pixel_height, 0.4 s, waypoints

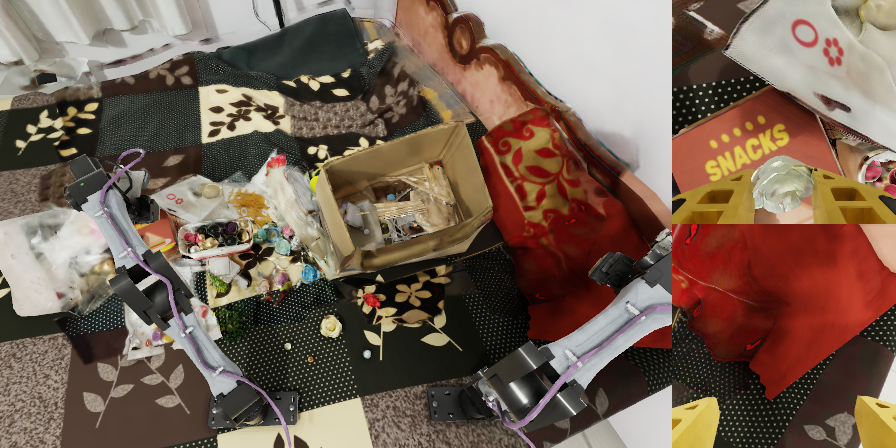R 538 697 287, 35 86 38, 72 1 -69, 69. L -496 806 533, -2 91 41, 100 0 4, 25. Camera 951, -2 85 53, 100 2 0

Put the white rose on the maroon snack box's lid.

R624285254500500500499 L148216130505502500497
